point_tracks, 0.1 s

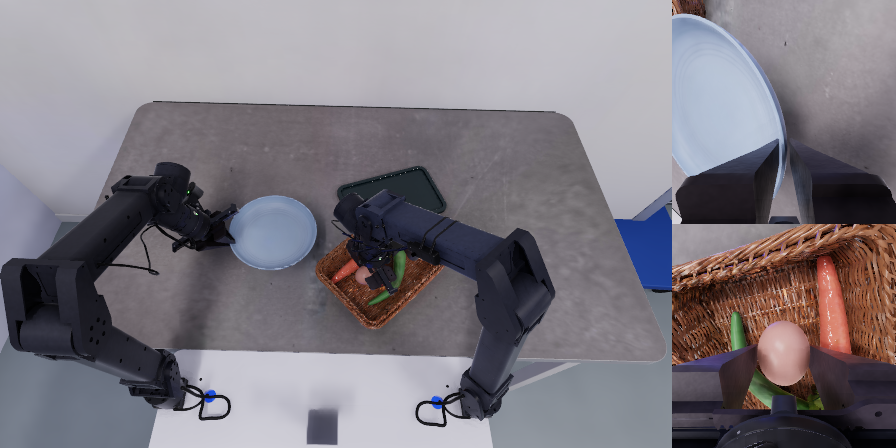R 70 112 860, -1 53 85, -44 -76 47, 43. L -233 38 849, 47 35 81, -84 46 28, 5. Camera 858, 1 -53 -85
0: (372.4, 248.3, 0.758)
1: (374.5, 285.8, 0.845)
2: (360.9, 262.7, 0.875)
10: (187.2, 221.9, 0.752)
11: (225.5, 244.1, 0.852)
12: (234.2, 238.9, 0.845)

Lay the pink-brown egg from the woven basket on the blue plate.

0: (368.9, 234.3, 0.721)
1: (370.4, 273.5, 0.809)
2: (358.1, 252.7, 0.835)
10: (193.1, 224.3, 0.749)
11: (231.7, 245.7, 0.849)
12: (238.7, 241.6, 0.843)
